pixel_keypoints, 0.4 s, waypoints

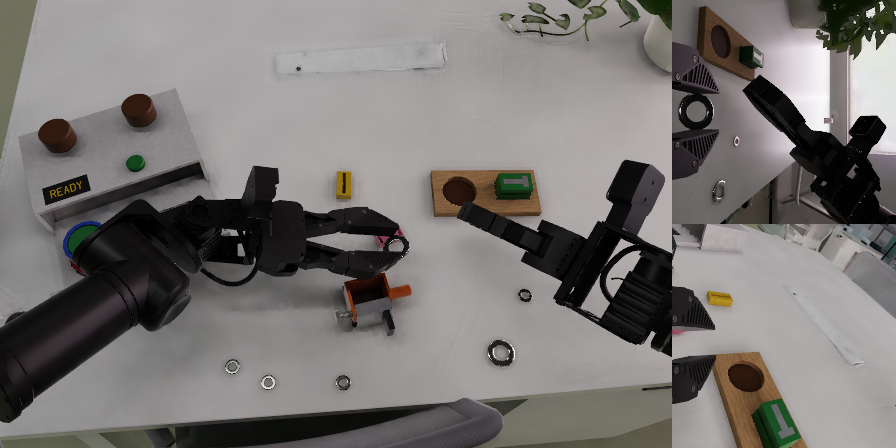R 189 -11 784, -51 -33 79, 74 29 60, 25. L 70 26 760, 96 5 27, 8 88 -47, 35. Camera 767, 0 -47 -88

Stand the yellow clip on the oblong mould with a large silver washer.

R702556499620491482630506482 L466520497556535507553515486
